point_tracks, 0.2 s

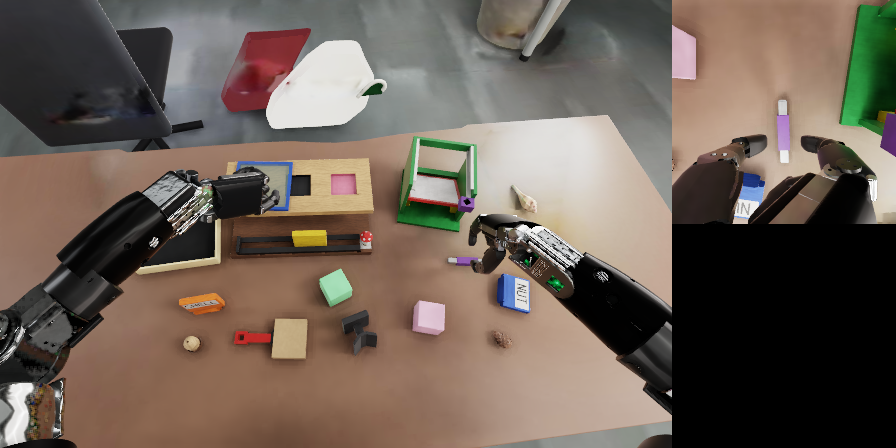R 265 55 663, -19 44 88, 8 -89 46, 32, tips 15 23 149, 1 75 146, -6 34 79, -21 38 75, -39 42 75. L -156 -65 645, 16 -37 92, 98 18 -10, 74, tips -45 -4 141, -35 91 137, -20 31 71, -5 35 68, 12 40 69. Camera 667, 0 -46 -89
0: (513.0, 225.4, 0.558)
1: (474.8, 265.0, 0.651)
2: (471.9, 240.3, 0.675)
3: (0.015, 0.023, 0.149)
4: (0.001, 0.075, 0.146)
5: (-0.006, 0.034, 0.079)
6: (-0.021, 0.038, 0.075)
7: (-0.039, 0.042, 0.075)
10: (223.9, 210.8, 0.535)
11: (277.1, 194.0, 0.641)
12: (229.4, 185.2, 0.649)
13: (-0.045, -0.004, 0.141)
14: (-0.035, 0.091, 0.137)
15: (-0.020, 0.031, 0.071)
16: (-0.005, 0.035, 0.068)
17: (0.012, 0.040, 0.069)

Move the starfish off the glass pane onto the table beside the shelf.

0: (513.0, 225.5, 0.558)
1: (475.0, 266.8, 0.650)
2: (471.8, 238.9, 0.677)
3: (0.015, 0.023, 0.148)
4: (0.001, 0.074, 0.146)
10: (224.3, 210.8, 0.537)
11: (278.9, 194.4, 0.643)
12: (228.2, 185.0, 0.652)
13: (-0.045, -0.003, 0.141)
